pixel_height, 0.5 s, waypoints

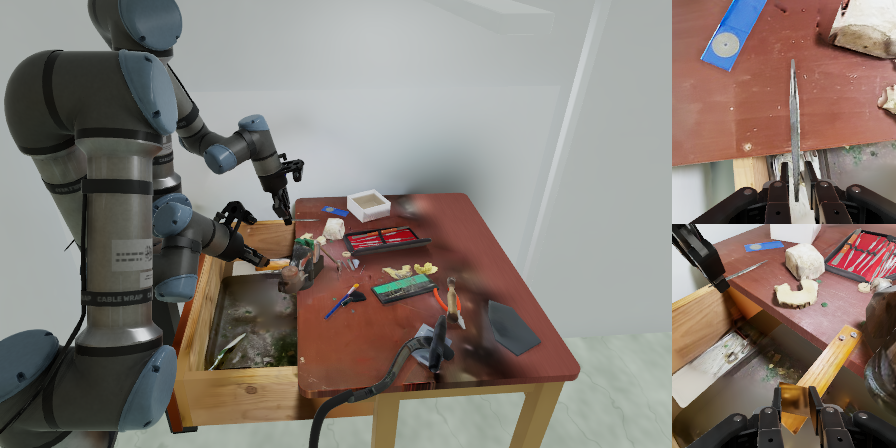R -187 715 983, 47 71 53, 75 0 -66, 27. L -139 739 1219, 27 96 -2, -2 -1 -100, 18. Camera 742, 0 53 85, 100 -1 0

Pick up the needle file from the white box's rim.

R261260027500500500473 L287220002500499465499
